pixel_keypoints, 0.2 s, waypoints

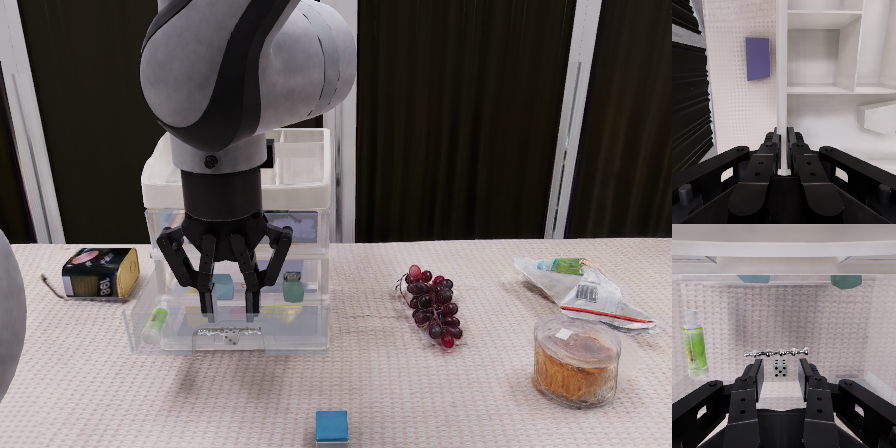R -110 83 648, 0 92 39, 100 0 1, 32. L -171 -123 815, 0 92 39, 2 39 -92, 5. Camera 445, 0 -92 -40

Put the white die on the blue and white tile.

R389477503369635504423634505 L363220500370363503373358498
